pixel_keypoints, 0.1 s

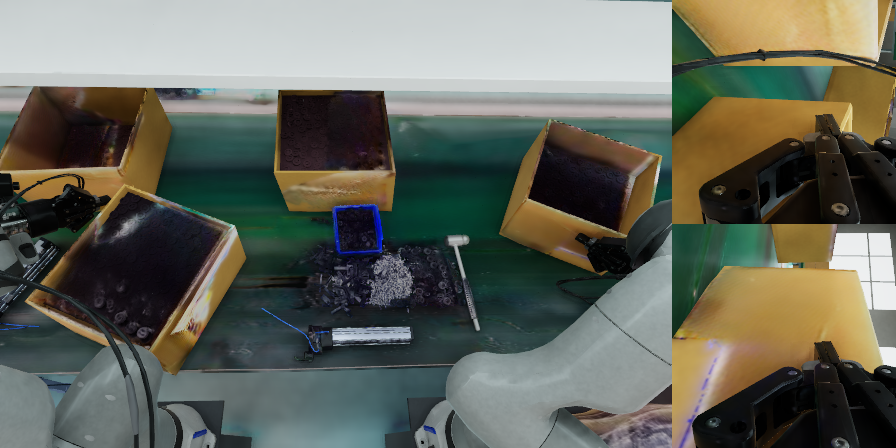R 611 35 947, -68 -58 45, -5 -58 -82, 0. L -551 -56 911, 56 -32 76, 37 -73 -57, 0. Camera 942, 3 -50 -87

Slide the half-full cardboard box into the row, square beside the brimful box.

R793566501741524504746516498 L222488502280464502280471497
